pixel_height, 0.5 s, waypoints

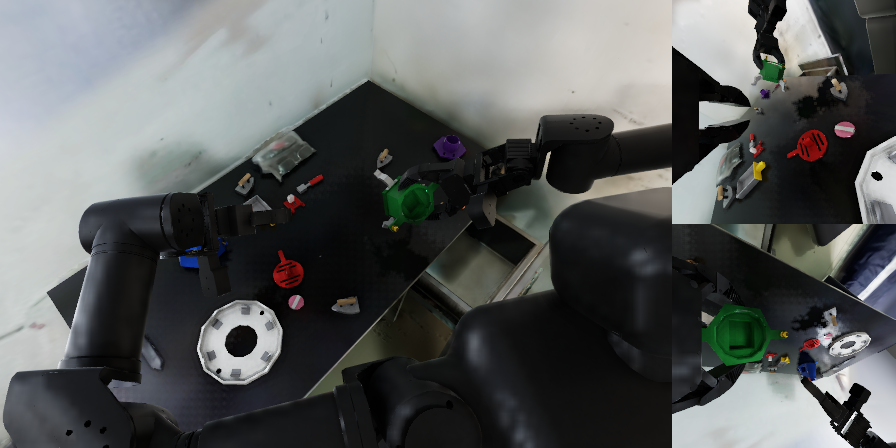R 162 645 491, -73 67 12, -62 -73 29, 84. L -104 619 433, 66 56 50, -74 59 32, 23. Camera 767, 1 83 56, 100 -1 0

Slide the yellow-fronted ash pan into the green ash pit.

R391205110446536501459 L283216148500500500501
